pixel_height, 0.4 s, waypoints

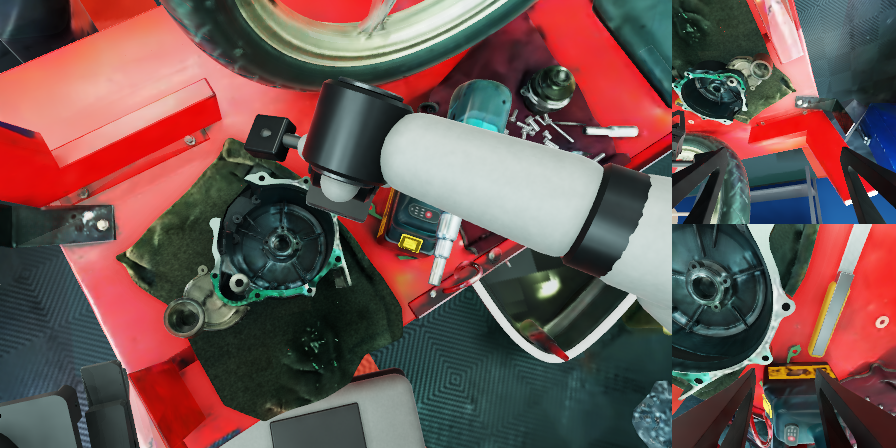R 64 541 184, 5 100 6, 31 -7 95, 47. L -157 347 -36, -8 95 31, -98 -1 -21, 89. Camera 651, 10 96 25, 100 -10 0

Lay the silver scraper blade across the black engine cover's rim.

R366147102503523501508 L047401304500500500499
